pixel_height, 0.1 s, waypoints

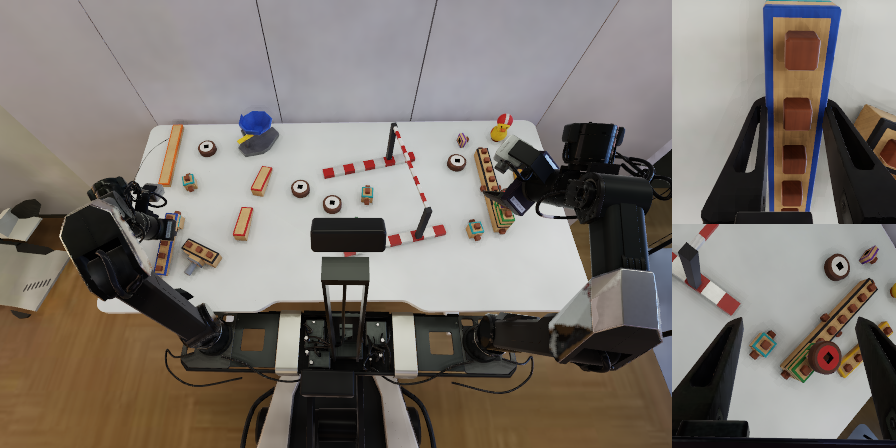R 303 580 405, -31 71 63, 64 -34 69, 68. L -445 816 417, 2 94 33, 100 1 -9, 31. Camera 859, -2 88 47, 100 2 0

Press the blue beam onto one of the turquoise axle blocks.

R501179280501499500501 L167232043503501499469
